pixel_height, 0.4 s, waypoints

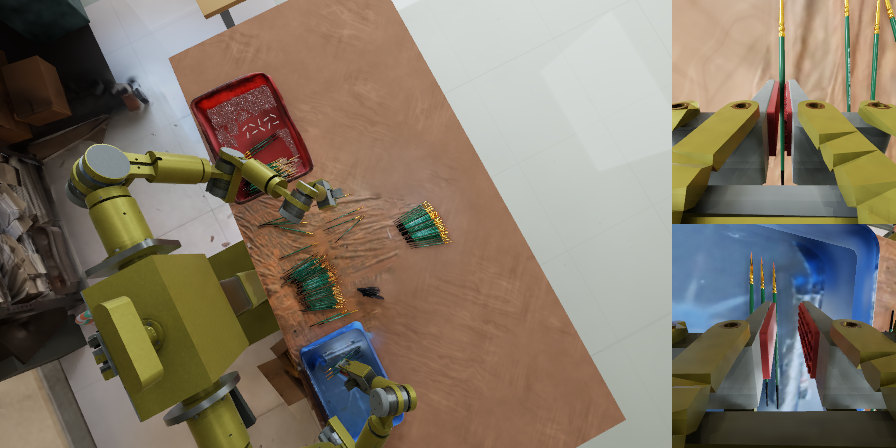R 20 1207 -404, -46 88 -8, -54 -21 81, 16. L -8 1231 190, 20 98 7, 30 1 -95, 4. Camera 1287, 0 100 8, 100 0 0

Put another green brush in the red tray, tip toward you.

R343354085535459504502 L327194084499545501496
